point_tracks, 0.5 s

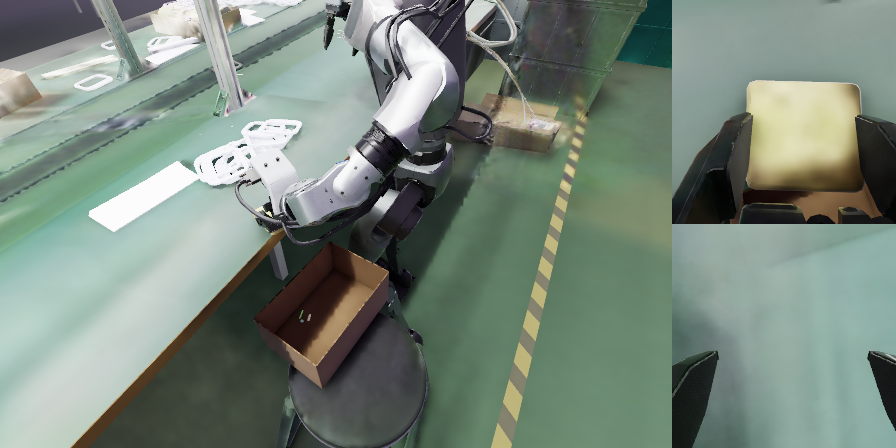R 11 -449 861, -28 90 34, -79 -42 44, 81. L -103 -23 586, -42 2 91, 80 -47 38, 54. Camera 424, -4 -68 -73
0: (354.7, -4.8, 0.821)
1: (356.7, 52.0, 0.839)
2: (325.0, 44.6, 0.884)
10: (298.8, 206.1, 0.477)
11: (294.5, 201.5, 0.600)
12: (257.5, 220.8, 0.572)

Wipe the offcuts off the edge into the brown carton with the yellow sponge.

0: (354.7, -4.8, 0.821)
1: (356.8, 52.0, 0.839)
2: (325.0, 44.6, 0.884)
10: (273.8, 195.5, 0.497)
11: (264.6, 196.4, 0.611)
12: (248.3, 204.2, 0.599)
